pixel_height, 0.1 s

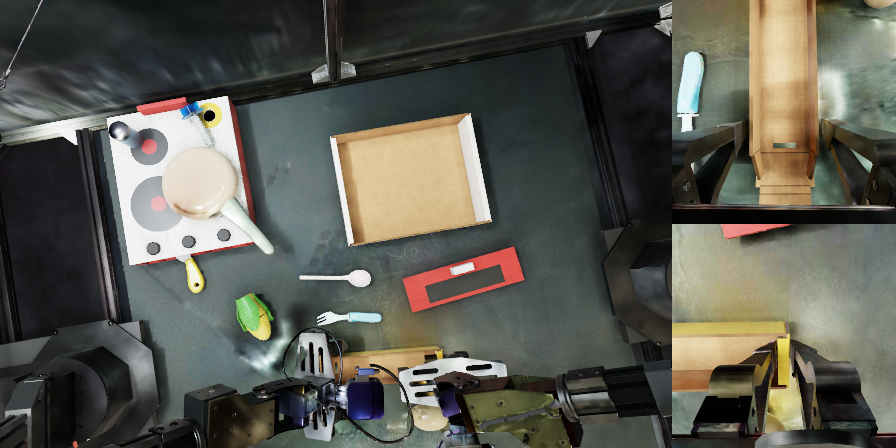R 170 749 -167, 5 100 0, 100 -5 8, 7. L 16 755 -181, 48 88 4, 7 1 -100, 61. Camera 767, 0 100 7, 100 0 0

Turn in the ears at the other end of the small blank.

R440358016501500498493 L336371027498503509501
